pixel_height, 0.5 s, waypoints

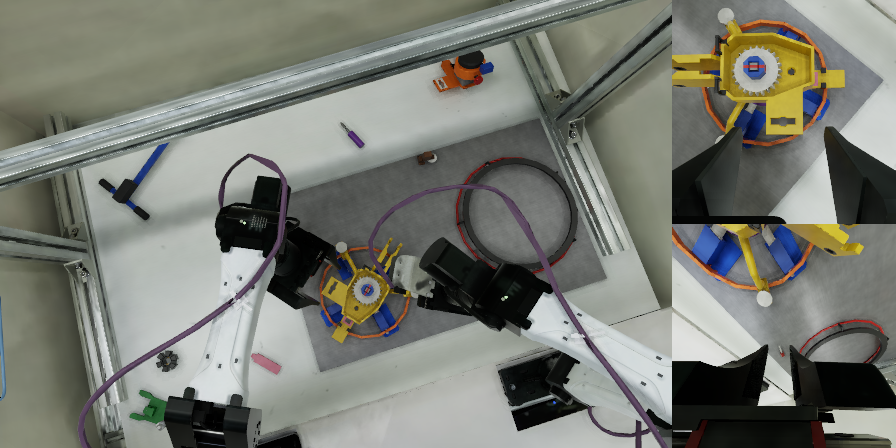R 217 856 43, -19 98 10, 18 -7 98, 33. L -25 816 53, 33 93 -16, -52 4 -85, 69. Camera 956, 0 98 19, 100 0 0

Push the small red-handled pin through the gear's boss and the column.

R488294075493477483499 L320282137498500505499
